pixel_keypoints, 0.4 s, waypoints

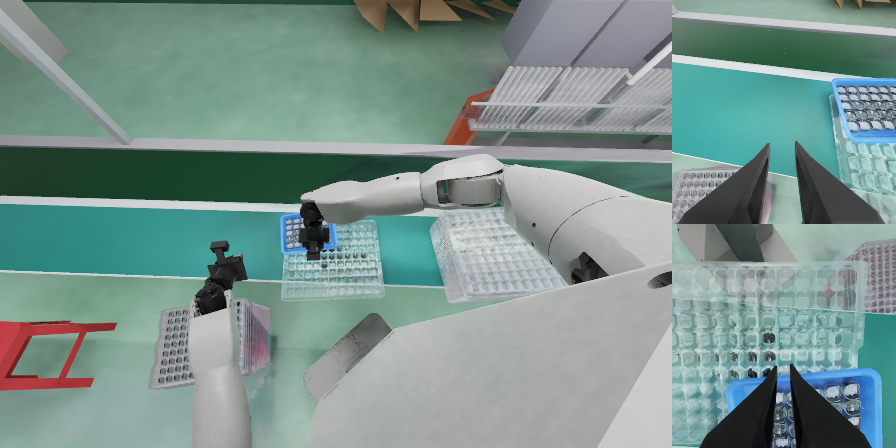R -73 101 862, 1 73 69, -100 3 -2, 14. L -332 113 792, -9 -39 92, 99 -12 5, 29. Base. Head -38 63. Camera 900, -1 -45 -89

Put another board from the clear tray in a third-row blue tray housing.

R486514508491548507485548508 L389582500410549501392552500 B500500500 E500501
